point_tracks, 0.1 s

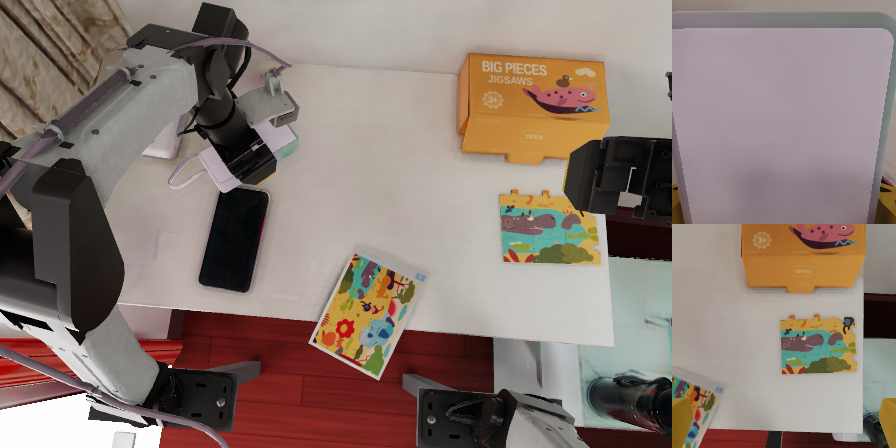R 285 -47 414, 2 -22 97, 100 6 -1, 94. L -138 -114 689, 14 25 96, 56 78 -29, 72. Camera 698, 0 -26 -97
0: (752.2, 194.4, 0.297)
1: (576.9, 171.2, 0.415)
2: (697.8, 178.1, 0.414)
10: (218.0, 114.0, 0.574)
11: (263.5, 173.3, 0.675)
12: (234.1, 130.6, 0.702)

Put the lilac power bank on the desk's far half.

0: (752.4, 194.2, 0.297)
1: (577.0, 170.9, 0.414)
2: (698.0, 177.9, 0.414)
10: (251.8, 93.2, 0.573)
11: (287.8, 155.9, 0.675)
12: (270.8, 113.4, 0.700)
